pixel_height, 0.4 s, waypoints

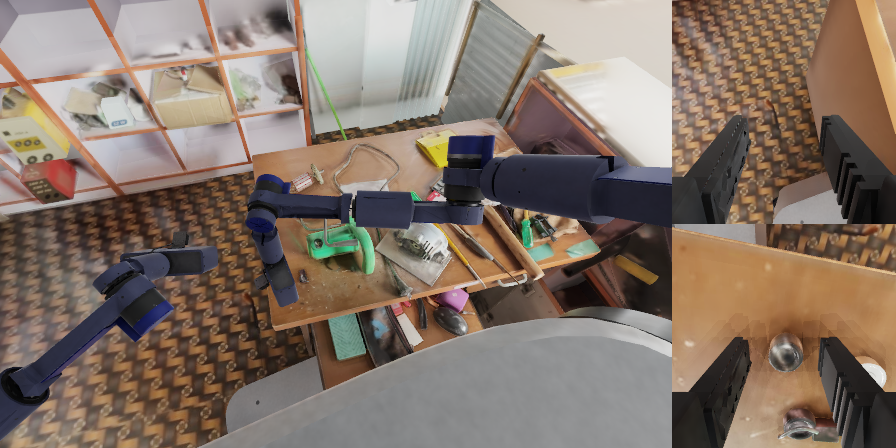R -128 743 312, 0 100 -1, -40 1 92, 31. L -325 653 352, -4 82 57, 100 0 7, 31. Base. Head -22 56. Camera 765, 0 83 56, 100 0 0

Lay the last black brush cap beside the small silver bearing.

R280277084500500499501 L194255112500500500501 B500500500 E500500
